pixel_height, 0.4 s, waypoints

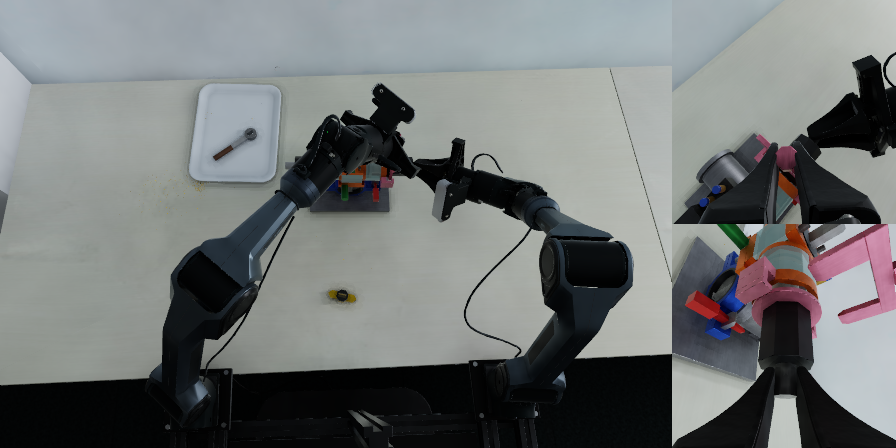R 181 854 430, -79 34 51, 1 -83 56, 14. L 119 752 435, 51 70 50, 71 -1 -71, 14. Camera 993, 1 94 34, 100 -1 0

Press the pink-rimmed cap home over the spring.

R410172138500493502486 L396140241500500500486
